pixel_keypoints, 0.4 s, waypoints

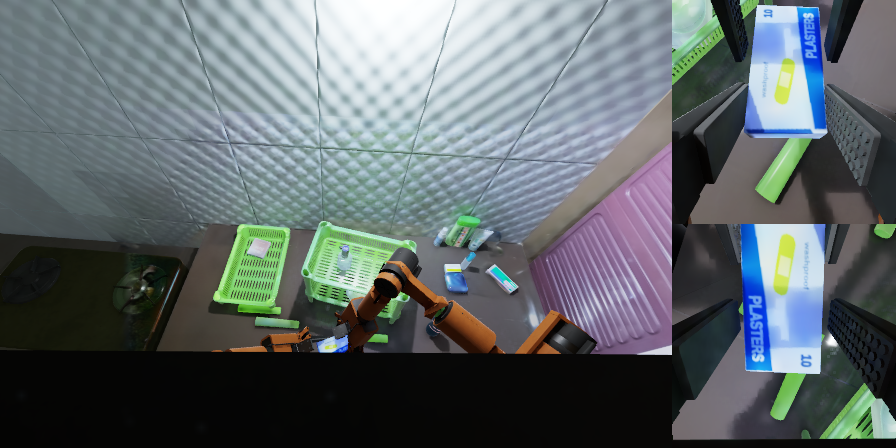R 15 321 783, -25 63 73, -33 -77 55, 58. L -28 333 773, 62 24 75, 34 78 -53, 47. Base. Camera 944, 0 -59 -81

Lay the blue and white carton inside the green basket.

R520652488513702486501654492 L457693500494704503486670497 B500500500
